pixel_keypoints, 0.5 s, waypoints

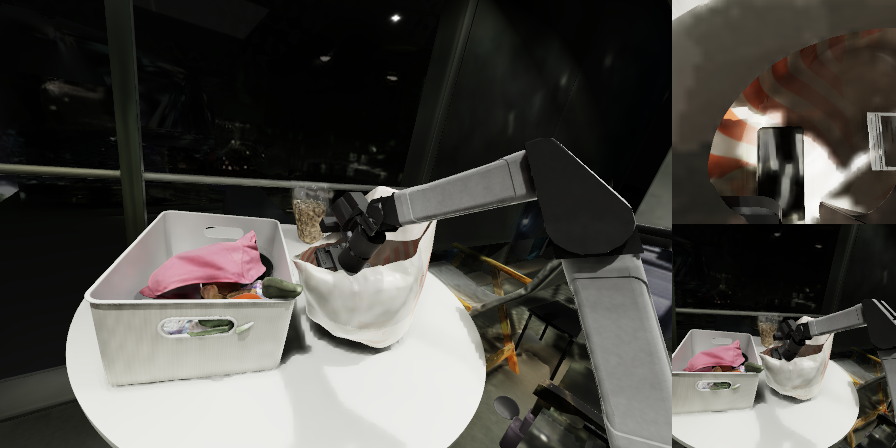R 12 170 601, -37 63 69, 87 -3 49, 68. Camera 415, 18 -94 -30

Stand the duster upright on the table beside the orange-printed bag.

R528583507486627498522618504
